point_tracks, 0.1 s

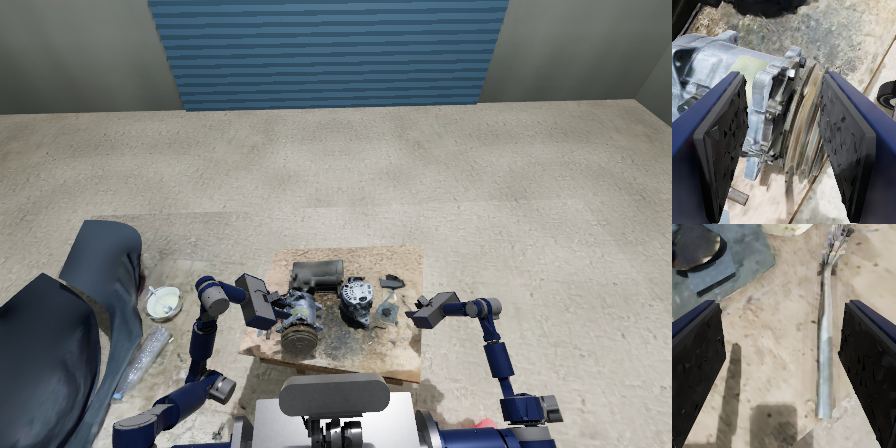R 289 322 1303, -39 23 89, 76 -46 45, 48. L -162 274 1102, 54 39 75, 39 67 -63, 30. Camera 1230, 0 -68 -73
0: (433.9, 309.9, 1.196)
1: (407.3, 315.6, 1.288)
2: (419.3, 305.3, 1.318)
10: (258.0, 302.3, 1.012)
11: (287.1, 317.6, 1.086)
12: (282.4, 304.5, 1.117)

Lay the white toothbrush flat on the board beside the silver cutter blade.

0: (438.8, 307.4, 1.196)
1: (413.8, 315.2, 1.289)
2: (426.3, 305.1, 1.319)
10: (258.0, 302.3, 1.012)
11: (287.1, 317.6, 1.086)
12: (282.4, 304.4, 1.117)
